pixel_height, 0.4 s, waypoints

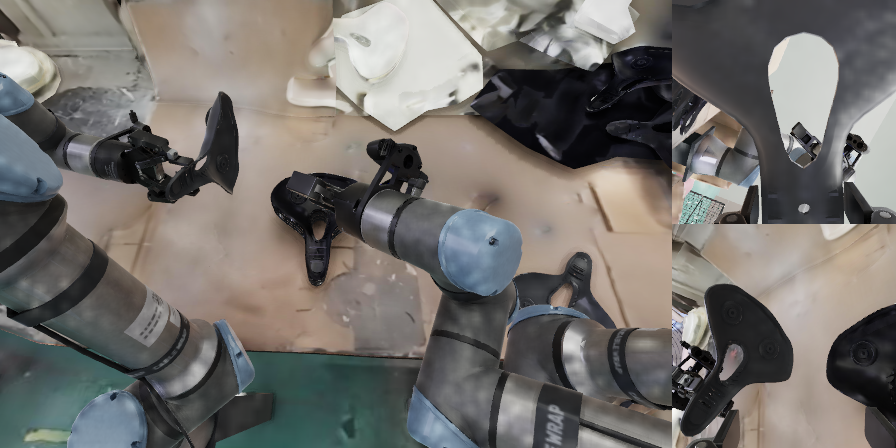R -57 460 288, -62 54 57, 66 75 0, 85. L -282 492 345, 97 4 -24, 13 -92 37, 61. Camera 753, -3 89 45, 100 3 0

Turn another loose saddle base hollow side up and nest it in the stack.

R300162317508495548501 L254161292555500451460
